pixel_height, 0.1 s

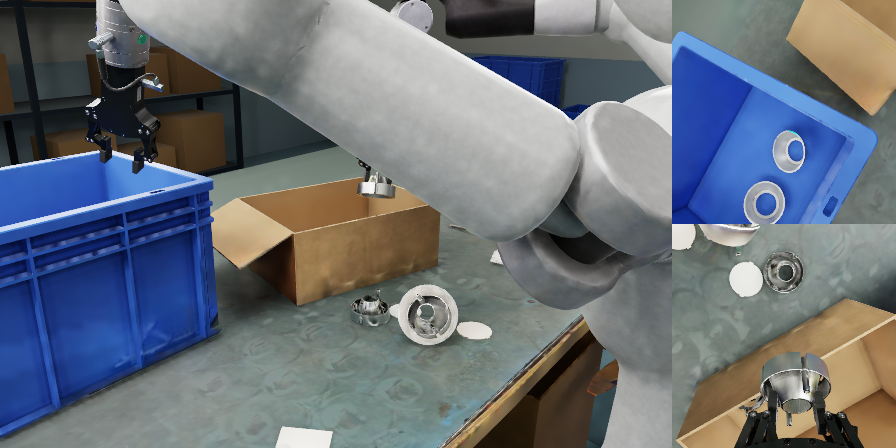R 74 260 991, -18 98 -6, -98 -18 -7, 31. L -278 173 755, -23 92 31, 94 29 -16, 37. Camera 479, 0 33 94, 100 0 0

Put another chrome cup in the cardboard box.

R374172213495524506469 L176157301494510499510
